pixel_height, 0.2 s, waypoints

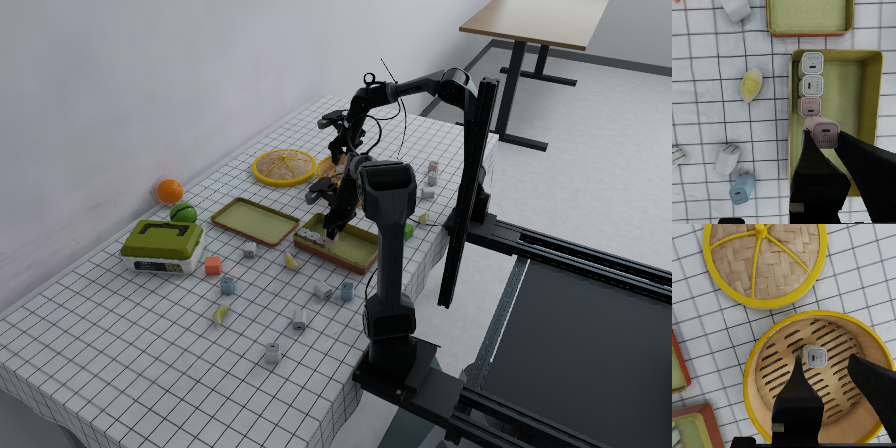R 23 779 1354, -22 95 22, 71 0 71, 54. L 1 792 997, -26 95 15, 53 1 85, 29. Camera 875, 0 61 79, 100 -1 0

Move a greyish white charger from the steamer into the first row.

R342157096499500501501 L334230083500500500488
